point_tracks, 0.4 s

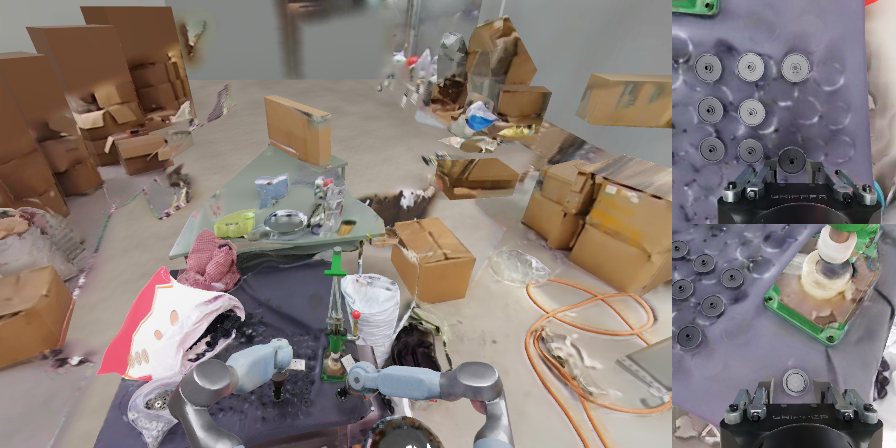R 30 663 1282, -19 59 78, 86 -29 43, 44. L -220 671 1268, -10 80 59, 1 59 -81, 31. Camera 1282, 0 -84 -55
0: (350.6, 387.9, 1.188)
1: (336.7, 398.4, 1.268)
2: (350.6, 390.0, 1.295)
10: (279.0, 381.8, 1.197)
11: (278.2, 404.9, 1.247)
12: (279.8, 391.4, 1.288)

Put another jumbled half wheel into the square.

0: (350.8, 387.6, 1.189)
1: (336.9, 398.1, 1.269)
2: (350.9, 389.6, 1.296)
10: (279.3, 381.4, 1.198)
11: (278.8, 402.9, 1.252)
12: (280.1, 392.4, 1.285)
